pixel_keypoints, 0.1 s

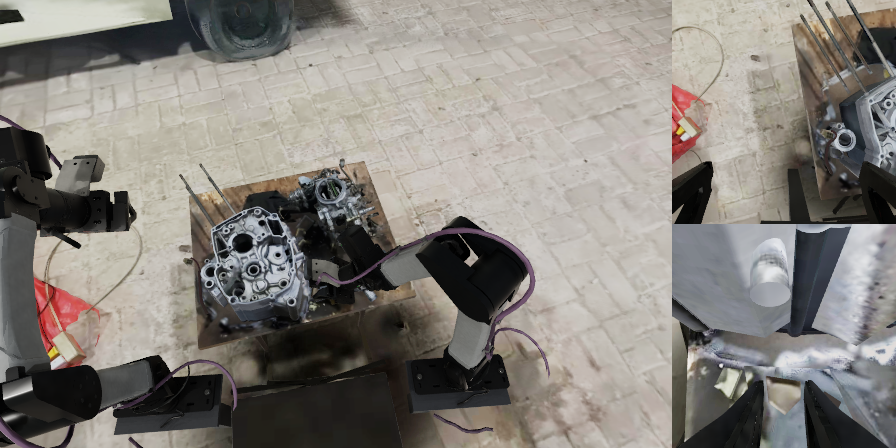R -45 162 900, -74 39 55, -6 -85 52, 25. L -422 -13 673, -4 7 100, 100 -7 5, 90. Camera 872, 0 -52 -85

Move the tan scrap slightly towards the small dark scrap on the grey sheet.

R519576500482614498481584502 L225479500
